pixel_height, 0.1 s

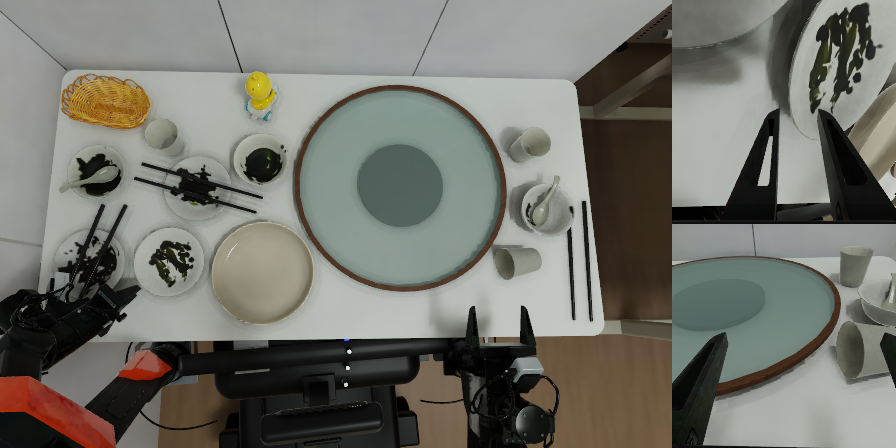R 337 737 -34, 0 -2 100, 100 3 0, 90. L -357 806 -1, 37 79 49, 56 -61 56, 23. Camera 853, 5 98 17, 100 -5 0

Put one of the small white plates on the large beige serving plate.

L135294039496496493499
